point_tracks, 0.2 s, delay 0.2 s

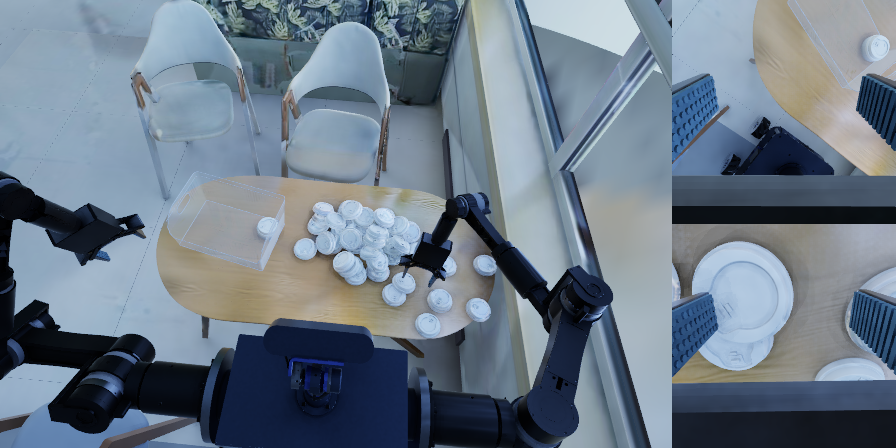R 266 185 1370, -15 66 74, 94 32 -9, 81. L -500 52 985, 1 25 97, 82 -56 13, 84. Camera 1296, 3 -54 -84
0: (428.0, 258.4, 1.282)
1: (401.8, 274.9, 1.375)
2: (431.2, 285.2, 1.366)
10: (96.8, 234.4, 0.868)
11: (145.0, 233.5, 0.992)
12: (106.0, 258.3, 0.978)

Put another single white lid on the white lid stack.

0: (419.2, 251.7, 1.292)
1: (392.1, 269.3, 1.380)
2: (421.8, 281.0, 1.370)
